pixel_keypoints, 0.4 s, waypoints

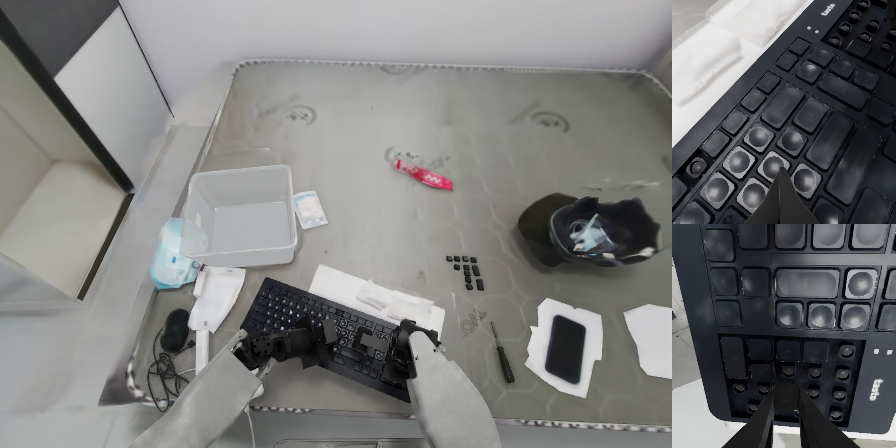R 139 298 712, 5 50 86, 35 -82 46, 15. L 7 262 772, 80 7 59, 24 87 -43, 0. Base. Camera 926, 0 -56 -83

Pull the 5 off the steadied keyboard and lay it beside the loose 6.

R573693497563714503565699493 L460677501504673504502660505 B500500500
